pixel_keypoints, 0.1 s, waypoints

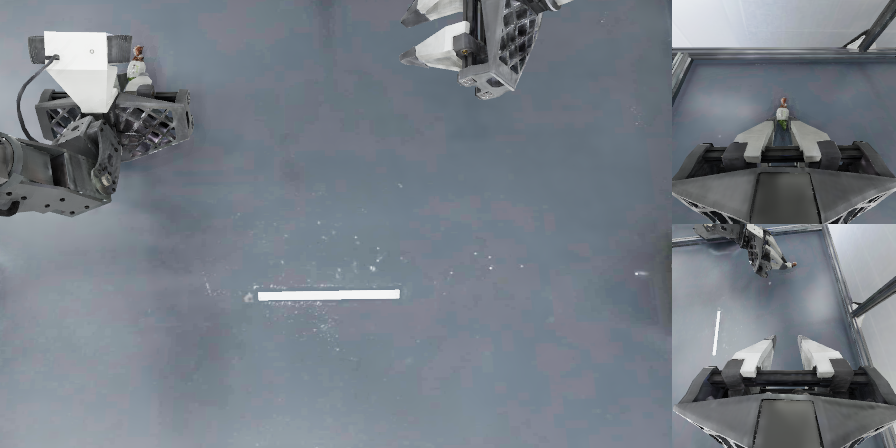R 73 -179 735, -76 15 63, 6 -95 29, 35. L -224 -153 845, 3 -62 78, 100 1 -3, 18. Camera 795, 0 -29 -96

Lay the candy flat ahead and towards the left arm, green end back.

R689162499574265499576183500 L272389516307303515285303514
